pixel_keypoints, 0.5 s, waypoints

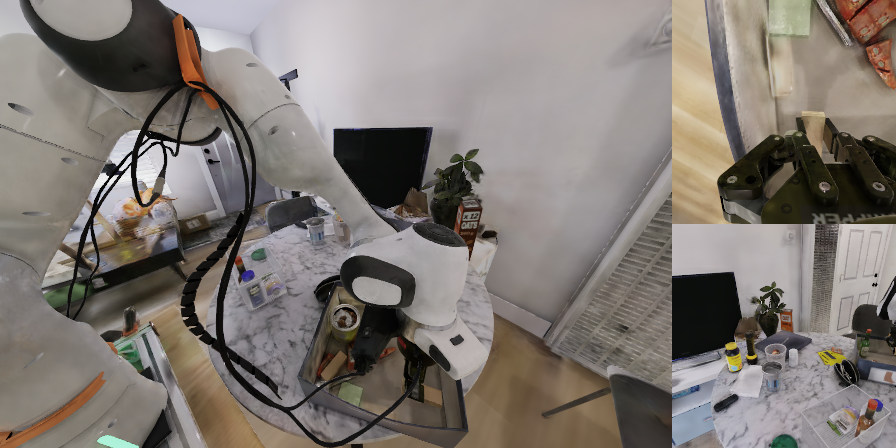R 151 329 403, 2 93 38, 35 -36 86, 25. Camera 567, -8 -88 -47

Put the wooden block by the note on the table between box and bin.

R576677500569746525570731472
